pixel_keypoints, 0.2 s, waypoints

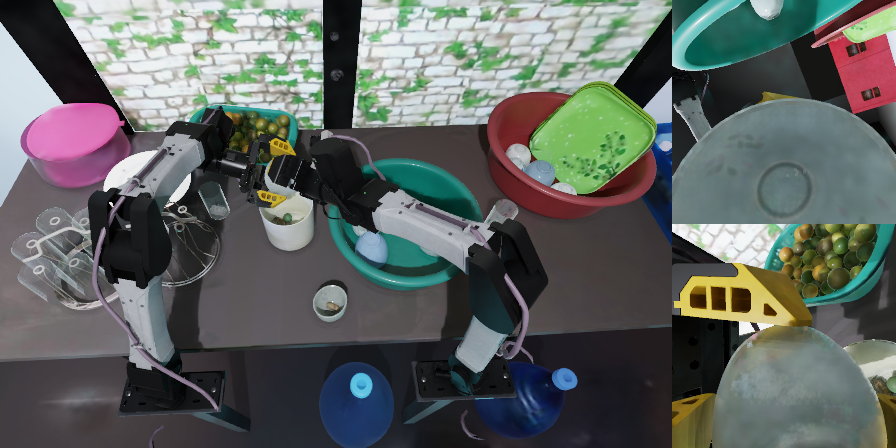R -97 -106 797, -65 -29 70, 67 23 71, 76. L -109 -103 802, 97 22 12, 20 -96 18, 92. Camera 854, 0 -55 -84

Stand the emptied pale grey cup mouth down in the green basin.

R491445500446421520465434483 L370396478433376478420457496
